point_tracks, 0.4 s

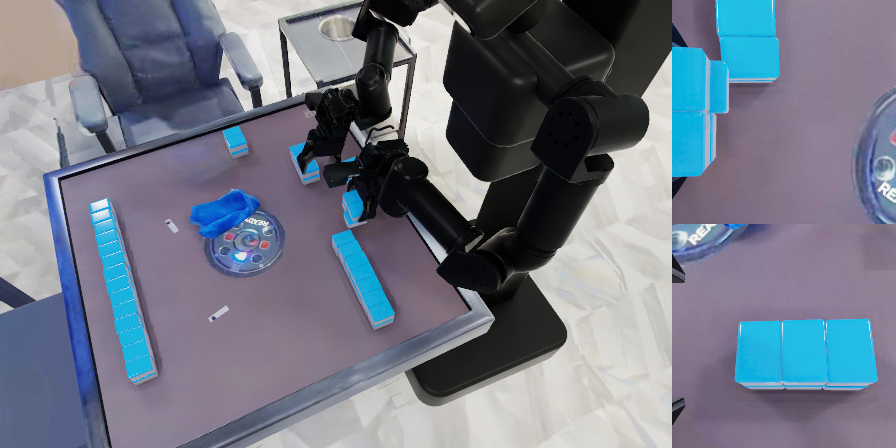R -53 -147 1346, -27 64 72, 89 -12 44, 76. L 56 -42 1269, -26 56 79, -34 -81 47, 73. Camera 1116, 0 -57 -82
0: (327.6, 135.3, 1.259)
1: (299.8, 170.8, 1.324)
2: (332.0, 168.1, 1.367)
10: (372.8, 177.4, 1.175)
11: (351.4, 193.1, 1.291)
12: (364.5, 222.2, 1.247)

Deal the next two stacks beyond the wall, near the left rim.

0: (327.6, 135.4, 1.259)
1: (300.0, 170.8, 1.325)
2: (331.8, 168.2, 1.367)
10: (356.4, 211.1, 1.118)
11: (336.2, 228.9, 1.229)
12: (348.0, 254.3, 1.191)
